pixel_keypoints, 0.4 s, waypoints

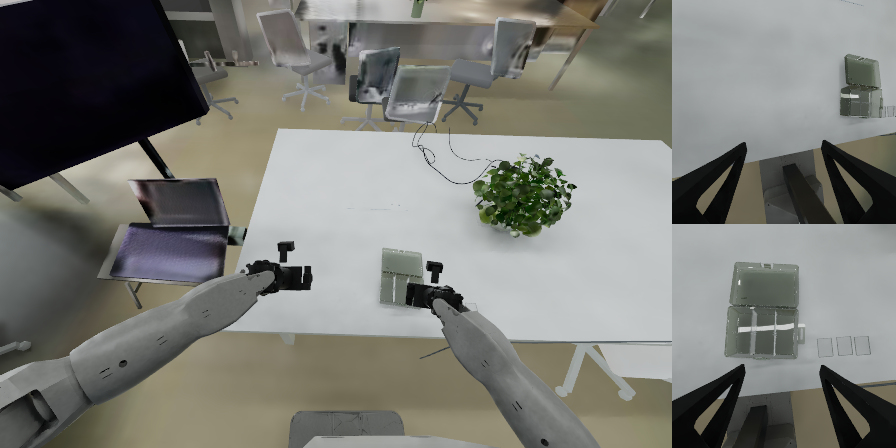R 285 226 837, 7 14 99, 99 12 -9, 88. L -121 169 802, 26 21 94, 96 -5 -26, 89. Base. Camera 956, 1 -60 -80

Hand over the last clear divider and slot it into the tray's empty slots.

done
